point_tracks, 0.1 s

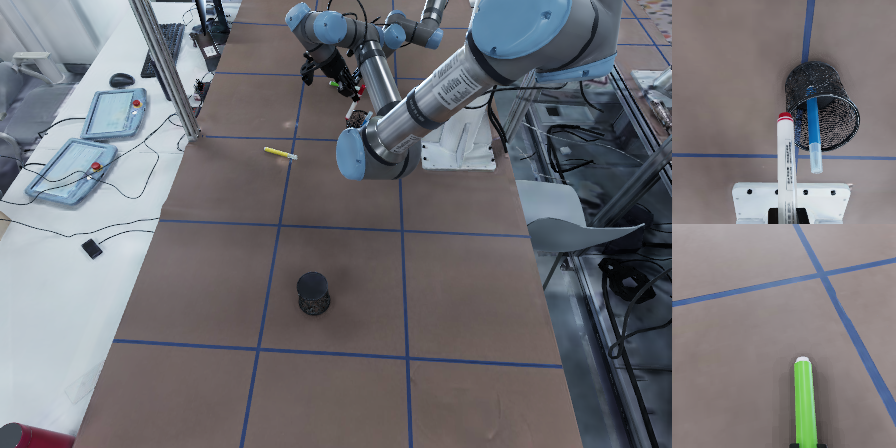R 54 -586 1665, -53 31 79, 32 -79 53, 14. L 64 -420 1297, 55 51 66, 3 -80 60, 14. Camera 1067, -1 -56 -83
0: (365.5, 67.1, 1.570)
1: (347.5, 87.3, 1.656)
2: (350.0, 82.5, 1.674)
10: (335.2, 67.9, 1.219)
11: (355.5, 92.9, 1.308)
12: (355.4, 99.2, 1.287)

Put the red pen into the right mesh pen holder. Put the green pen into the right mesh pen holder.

0: (365.5, 67.1, 1.571)
1: (347.8, 86.8, 1.658)
2: (349.7, 83.0, 1.672)
10: (343.4, 64.8, 1.239)
11: (367.3, 88.0, 1.316)
12: (367.0, 92.4, 1.302)
